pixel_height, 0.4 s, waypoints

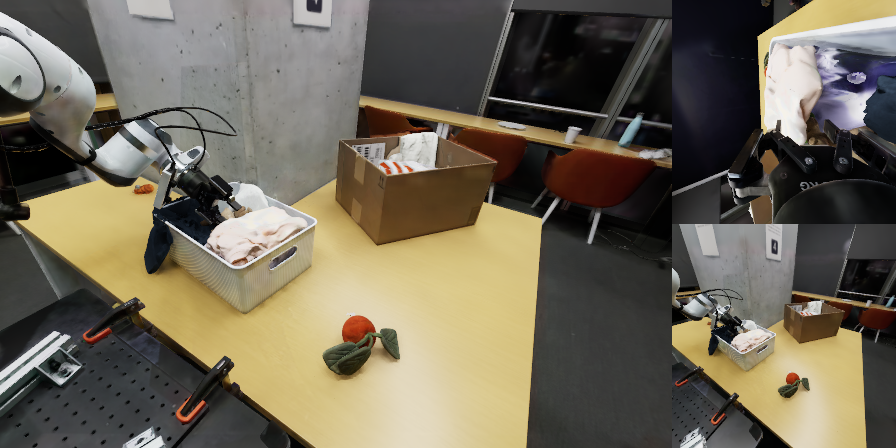R -252 453 732, 78 52 -34, -48 85 20, 76. Camera 624, 4 53 85, 100 -7 0

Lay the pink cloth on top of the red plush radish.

R242228148503499501501
